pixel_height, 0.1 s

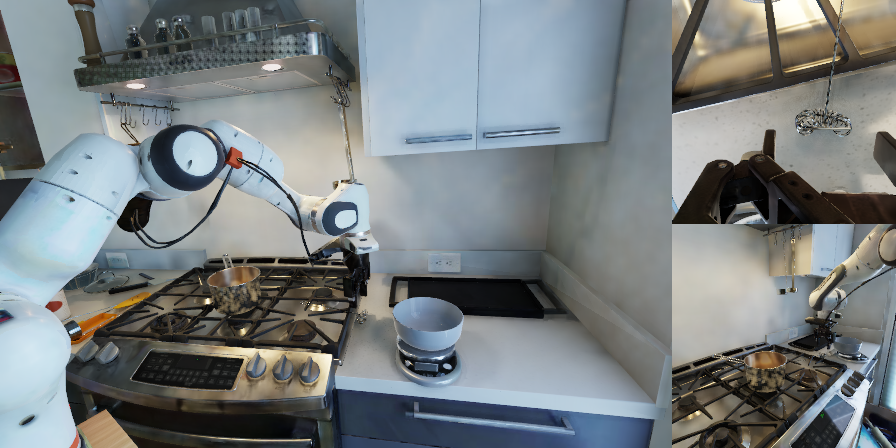R 33 466 876, -1 100 -2, 45 2 90, 74. Camera 566, -2 25 97, 100 7 0

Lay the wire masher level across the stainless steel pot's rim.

R361307074501500499501
